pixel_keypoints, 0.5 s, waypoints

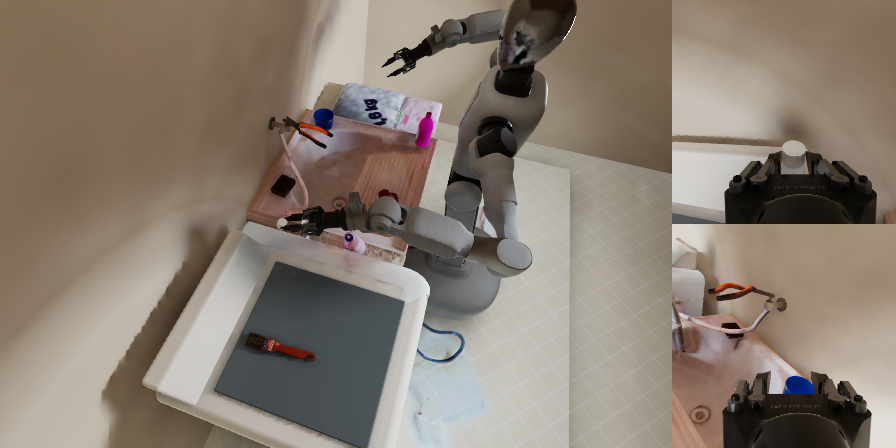R 211 -640 1583, -88 45 15, -41 -88 24, 49. L -152 -2 1122, -98 7 20, 7 -78 62, 29. Camera 1261, 0 -55 -84

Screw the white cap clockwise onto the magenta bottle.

R571253499553292502543266480 L497445548465433563460443570
